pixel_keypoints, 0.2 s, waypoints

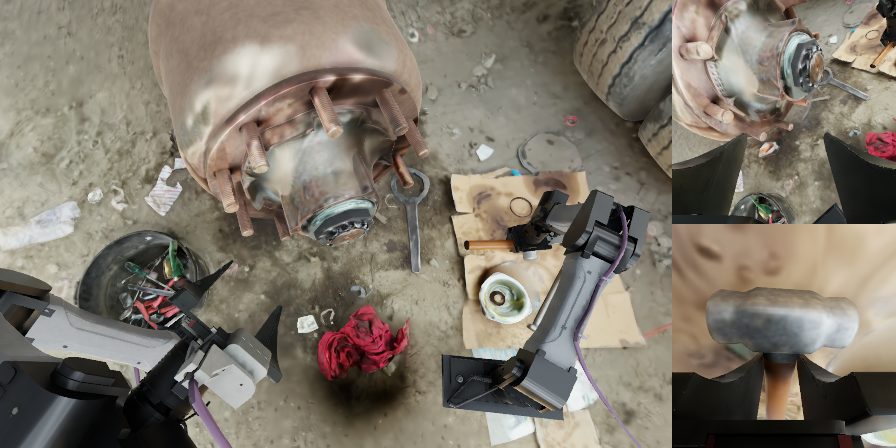R 578 68 1027, 28 33 90, 7 93 -36, 35. L -110 87 409, 56 -67 48, 67 72 21, 87. Camera 1042, -4 -34 -94

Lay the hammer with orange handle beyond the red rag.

R691513483681525479682534492 L343722501
